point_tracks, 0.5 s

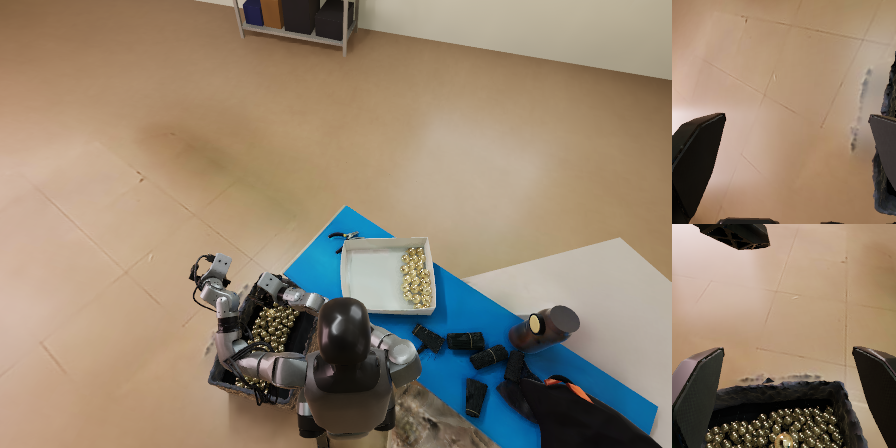R -251 201 1153, -83 -13 54, 44 -76 48, 71. L -408 153 1152, -37 -22 90, 78 45 43, 82. Camera 1233, 0 -53 -85
0: (286.1, 295.6, 1.087)
1: (250.1, 298.8, 1.131)
2: (265.5, 274.9, 1.174)
10: (211.1, 285.9, 1.043)
11: (223.6, 277.7, 1.174)
12: (194.0, 265.3, 1.130)

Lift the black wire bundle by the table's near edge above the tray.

0: (285.5, 295.9, 1.085)
1: (248.3, 301.0, 1.123)
2: (265.1, 274.0, 1.173)
10: (211.1, 285.9, 1.043)
11: (223.7, 277.7, 1.174)
12: (194.1, 265.3, 1.130)
